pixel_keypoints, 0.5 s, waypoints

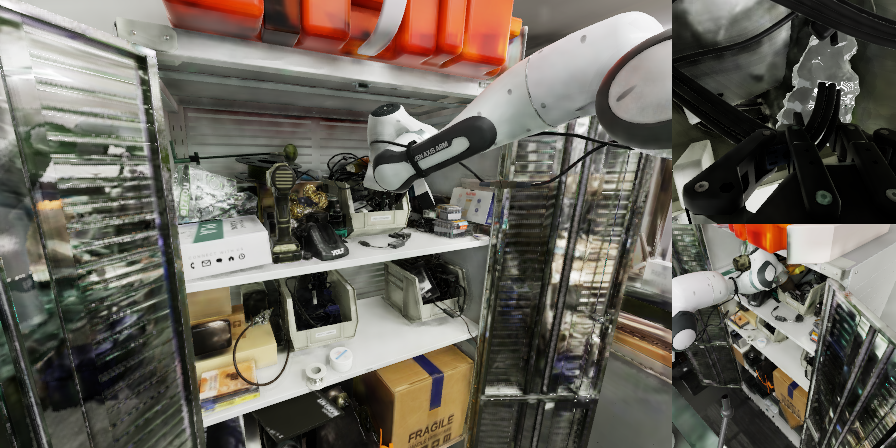R 161 -39 870, 15 65 75, 95 -31 8, 23. Camera 545, 0 -98 -21

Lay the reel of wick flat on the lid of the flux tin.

R551429445544470467560462462
